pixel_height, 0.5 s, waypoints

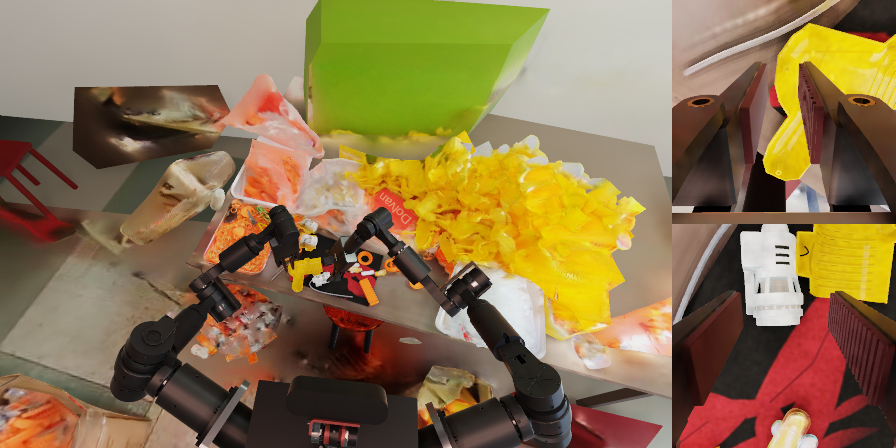R -2 1238 598, -31 95 7, -25 -15 96, 52. L -151 1239 619, 0 100 1, 91 0 42, 19. Camera 1295, 2 84 55, 100 -2 0

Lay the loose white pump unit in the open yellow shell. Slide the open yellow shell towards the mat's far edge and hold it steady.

R330275028500501500469 L289270028499500500481
